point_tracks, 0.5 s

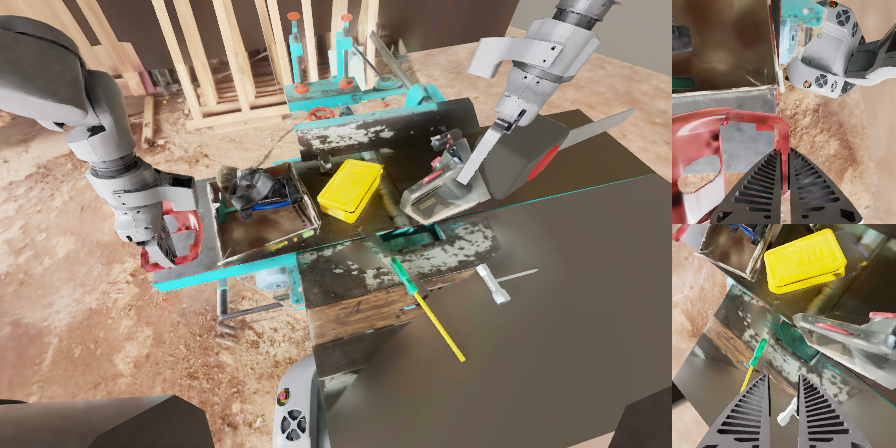R 256 -101 523, -24 70 68, 59 -45 67, 37. L -355 78 582, -9 70 70, 30 69 -66, 8. Base. Head 0 54. Camera 599, -2 -59 -80
0: (510.4, 110.8, 0.442)
1: (464.6, 176.7, 0.504)
2: (472.4, 167.3, 0.542)
10: (148.8, 220.6, 0.497)
11: (170.0, 265.7, 0.573)
12: (171.3, 255.5, 0.591)
base: (0.000, 0.000, 0.000)
head: (0.000, 0.951)

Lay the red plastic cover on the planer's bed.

0: (484.6, 143.4, 0.462)
1: (444.2, 202.8, 0.526)
2: (456.9, 193.5, 0.560)
10: (149.5, 207.4, 0.524)
11: (170.0, 250.7, 0.602)
12: (170.8, 244.1, 0.615)
head: (0.000, 0.949)
